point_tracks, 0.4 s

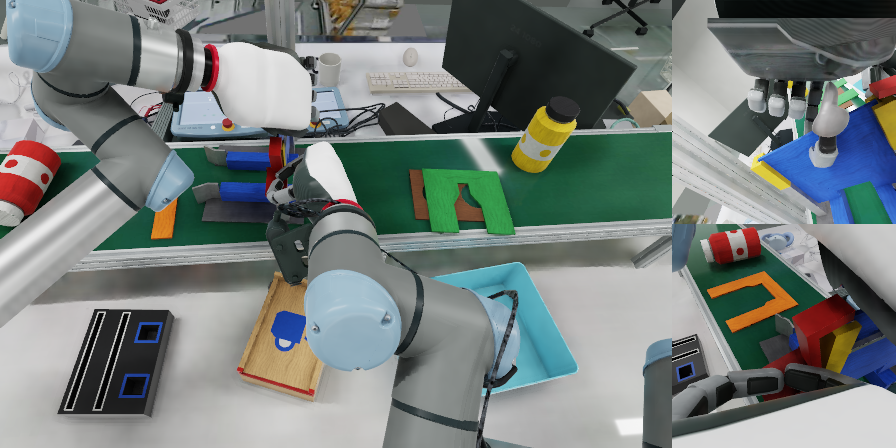R -94 -70 624, -81 -7 58, 44 -73 52, 0, tips -24 112 197, -22 127 202, -33 93 138, -54 91 136, -77 93 132. L -95 -190 678, -13 7 99, 99 1 13, 18, tips 4 111 194, 7 147 197, 21 107 130, 41 110 127, 63 116 119. Camera 825, 5 -56 -83
0: (338.0, 181.3, 0.554)
1: (274.0, 184.8, 0.619)
2: (280.4, 176.4, 0.629)
3: (-0.024, 0.112, 0.197)
4: (-0.022, 0.127, 0.202)
5: (-0.033, 0.093, 0.138)
6: (-0.054, 0.091, 0.136)
7: (-0.077, 0.093, 0.132)
10: (281.2, 86.6, 0.560)
11: (292.7, 115.7, 0.681)
12: (270.6, 114.6, 0.676)
13: (0.004, 0.111, 0.194)
14: (0.007, 0.147, 0.197)
15: (0.021, 0.107, 0.130)
16: (0.041, 0.110, 0.127)
17: (0.063, 0.116, 0.119)

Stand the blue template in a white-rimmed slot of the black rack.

0: (338.1, 182.2, 0.555)
1: (274.2, 185.7, 0.620)
2: (280.6, 177.3, 0.630)
10: (281.5, 86.7, 0.560)
11: (287.7, 115.5, 0.680)
12: (276.1, 114.9, 0.678)
13: (0.004, 0.118, 0.189)
14: (0.007, 0.138, 0.191)
